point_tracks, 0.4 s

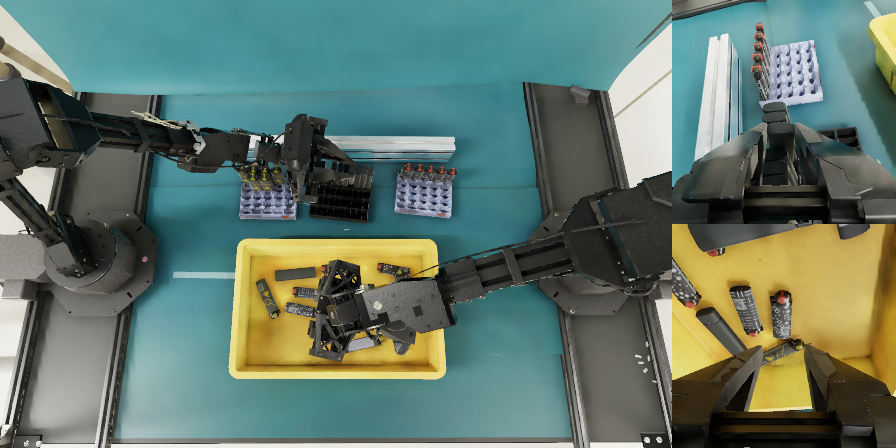R -30 154 714, -35 20 92, -21 93 -29, 31. L 24 -103 765, 92 15 36, -12 99 -10, 20. Camera 806, 1 -29 -96
0: (343.9, 311.4, 0.605)
1: (322.0, 297.6, 0.722)
2: (315.6, 326.5, 0.707)
10: (287.1, 155.6, 0.722)
11: (347.7, 179.3, 0.763)
12: (350.1, 158.5, 0.767)

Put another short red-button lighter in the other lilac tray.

0: (344.2, 312.1, 0.612)
1: (323.0, 297.9, 0.730)
2: (316.6, 327.1, 0.715)
10: (287.8, 156.1, 0.725)
11: (348.6, 175.5, 0.766)
12: (350.0, 163.0, 0.769)
